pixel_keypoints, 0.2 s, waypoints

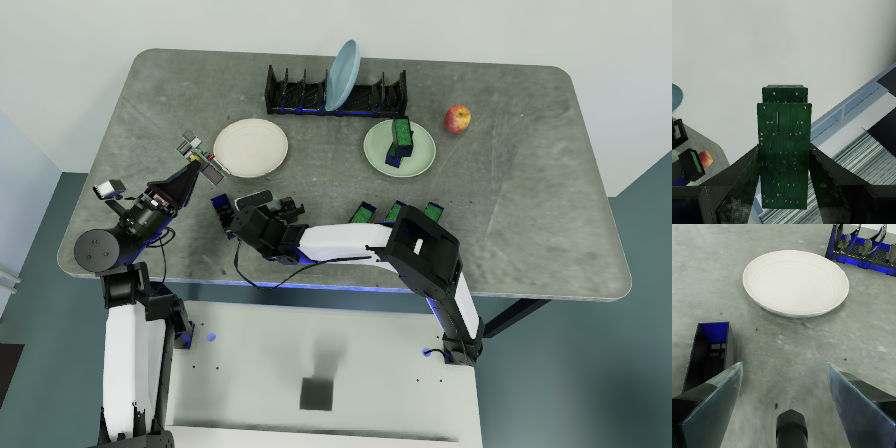R -169 -39 938, -29 -46 84, 94 -32 16, 63. L -231 -93 678, 65 -76 7, 22 10 -97, 35. Camera 920, 2 -46 -89

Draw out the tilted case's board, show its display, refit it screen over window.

R449500496421472496459456497 L311495515364419571363421519
